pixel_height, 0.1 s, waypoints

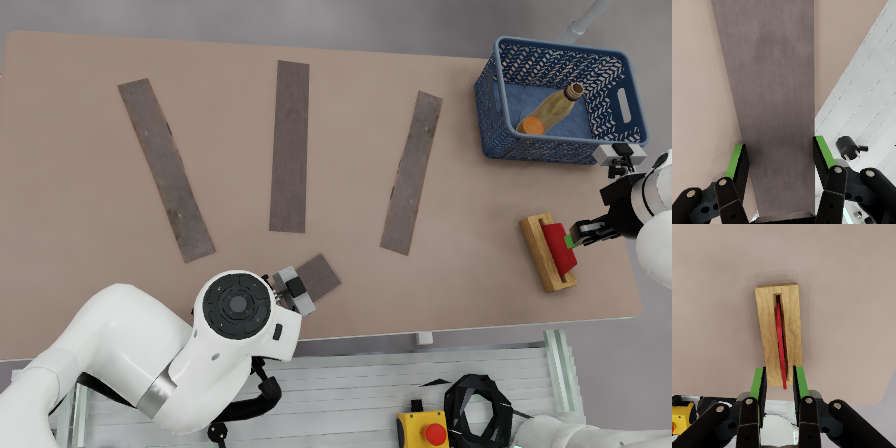R 598 742 258, 0 100 0, 98 0 18, 30. L 0 849 89, 0 100 1, 59 1 -81, 64. Camera 857, 19 93 32, 98 -20 0

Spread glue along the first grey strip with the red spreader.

R575239100500500500501 L231335015499499500460
